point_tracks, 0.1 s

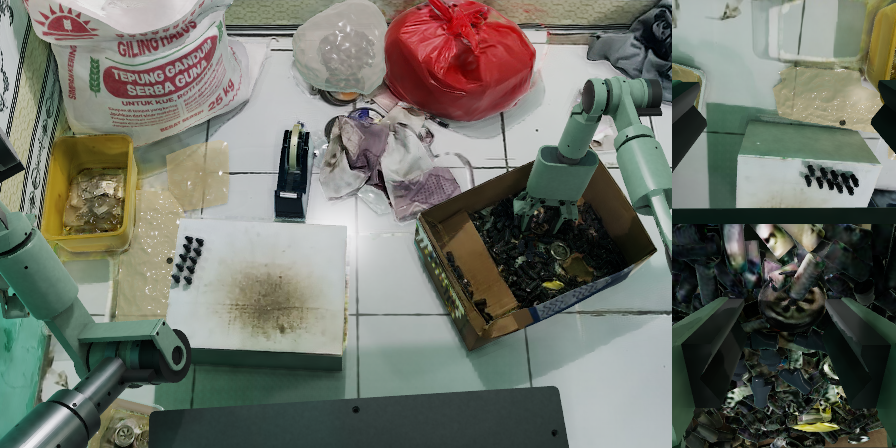R 380 0 1429, -3 58 81, 100 8 -2, 39. L -442 80 1125, 0 38 92, -8 -92 38, 75. Camera 1355, 0 -40 -92
0: (556.7, 183.9, 1.331)
1: (523.6, 222.8, 1.429)
2: (555.2, 225.4, 1.428)
10: (3.1, 249.6, 1.014)
11: (37.7, 247.9, 1.143)
12: (33.3, 309.4, 1.107)

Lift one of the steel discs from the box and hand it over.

0: (556.9, 183.4, 1.330)
1: (524.0, 222.5, 1.428)
2: (556.1, 225.0, 1.426)
10: (3.0, 249.7, 1.014)
11: (37.7, 247.9, 1.143)
12: (33.3, 309.5, 1.107)
